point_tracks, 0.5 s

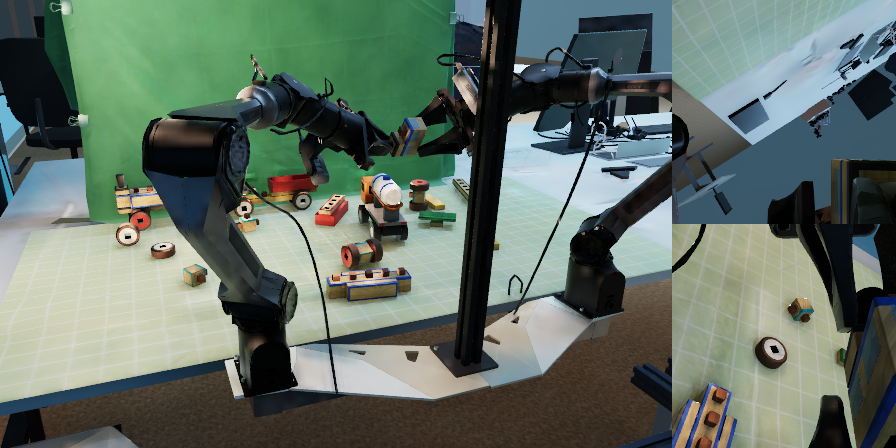R 148 -154 957, -92 38 10, -28 -81 52, 52. L 76 -137 941, 71 19 68, -29 -80 53, 17. Camera 499, 0 -93 -36
0: (484.9, 109.2, 0.945)
1: (427.7, 151.7, 0.939)
2: (413.1, 121.9, 0.976)
10: (330.2, 122.8, 0.860)
11: (376.4, 137.1, 0.951)
12: (383.4, 152.6, 0.932)

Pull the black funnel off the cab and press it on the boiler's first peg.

0: (478.6, 112.0, 0.949)
1: (422.2, 155.3, 0.942)
2: (407.4, 125.8, 0.979)
10: (330.0, 122.8, 0.860)
11: (377.6, 140.2, 0.947)
12: (381.9, 149.5, 0.936)
